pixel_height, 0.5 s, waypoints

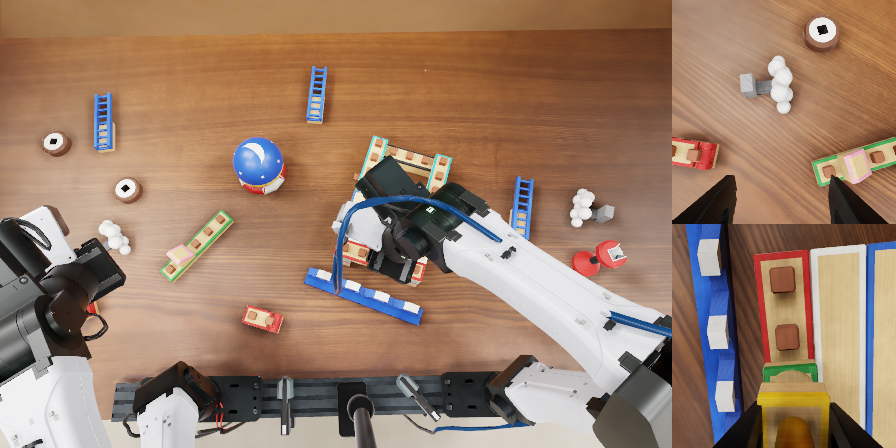R 81 673 164, -17 98 7, 37 -1 93, 31. L -350 590 128, -31 82 48, 84 0 54, 43. Camera 780, 0 95 30, 100 0 0

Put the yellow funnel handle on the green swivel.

R382255101497499498469 L089264190500500500501
